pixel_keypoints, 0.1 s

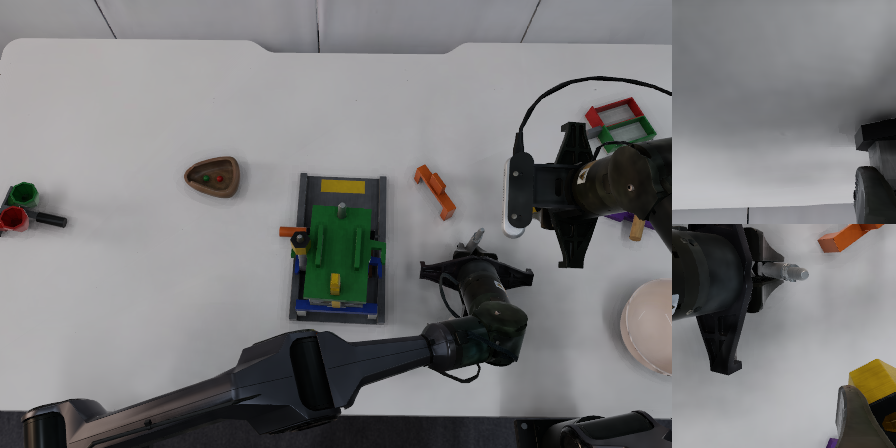R 261 -26 689, -7 9 99, 6 -99 9, 25. L 211 46 875, 5 -40 92, -100 -7 3, 14. Camera 858, 0 -38 -92

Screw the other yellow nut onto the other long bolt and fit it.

R739439513695486509691464509 L644600500624542500637544500
